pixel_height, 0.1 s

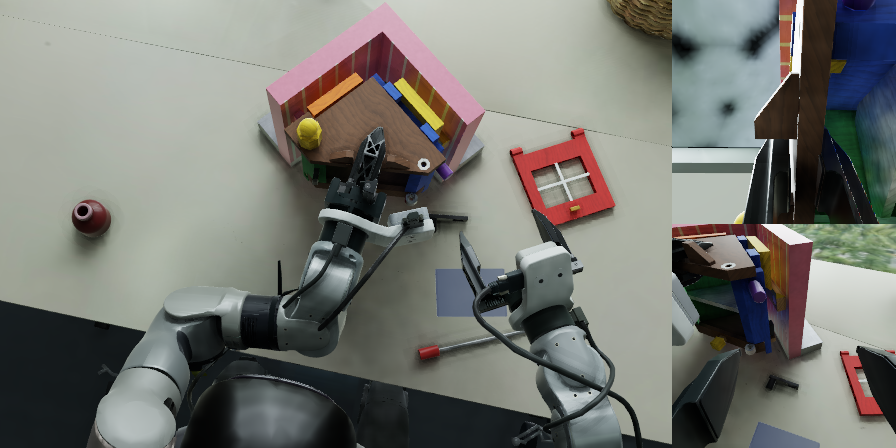R 180 766 194, -28 28 92, 96 -1 29, 79. L 49 746 292, 33 1 95, 0 100 -1, 10. Camera 936, 0 97 25, 100 0 0

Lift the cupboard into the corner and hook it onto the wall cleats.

R499230170500500500501 L379135194503500499490
